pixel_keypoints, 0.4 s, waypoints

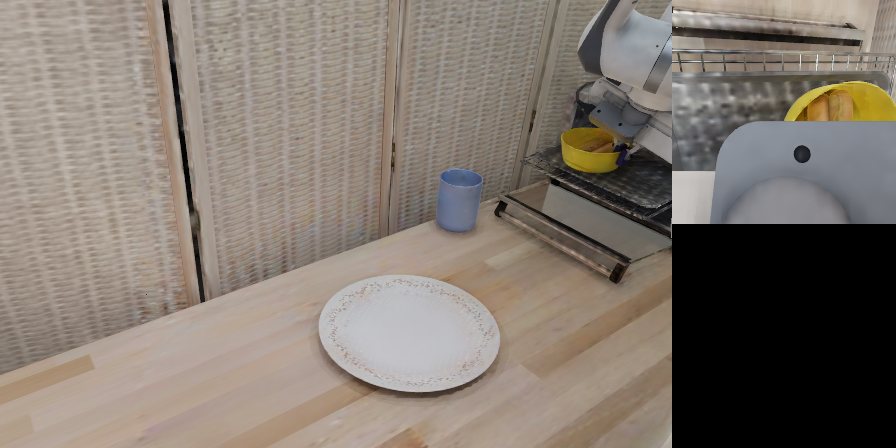R 518 -122 1041, -9 72 69, -54 -62 57, 2. Camera 566, 1 -87 -50

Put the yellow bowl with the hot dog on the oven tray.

R811316504792411498772391510
